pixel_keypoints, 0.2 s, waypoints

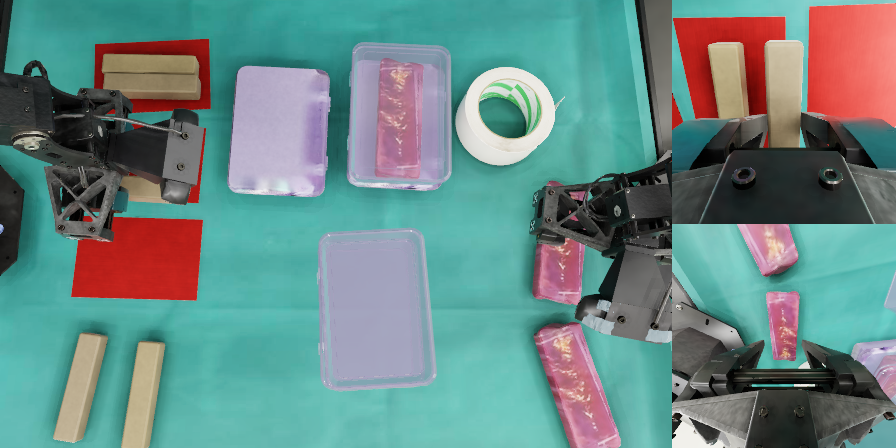R 279 14 643, -2 21 98, -98 -18 2, 64. L -247 -44 640, -3 21 98, -6 98 -21, 25. Camera 680, 3 -21 -98

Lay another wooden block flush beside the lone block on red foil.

R795483500777528500701508500 L249385530289459527293418522
